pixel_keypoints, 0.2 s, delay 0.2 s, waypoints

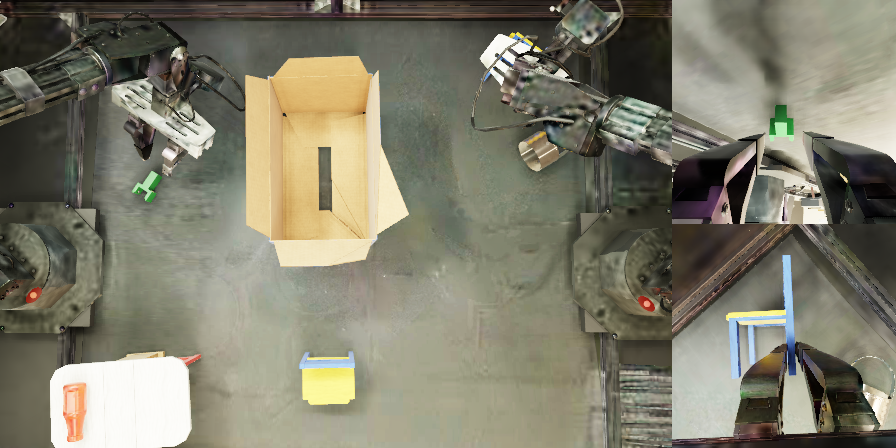R 298 -228 803, 33 -33 88, 78 62 -6, 7. L -279 -99 816, -30 54 79, 83 55 -6, 31. Camera 848, -1 -10 -99

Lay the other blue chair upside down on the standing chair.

R722268405702253422712267425 L324325499337420500308392500
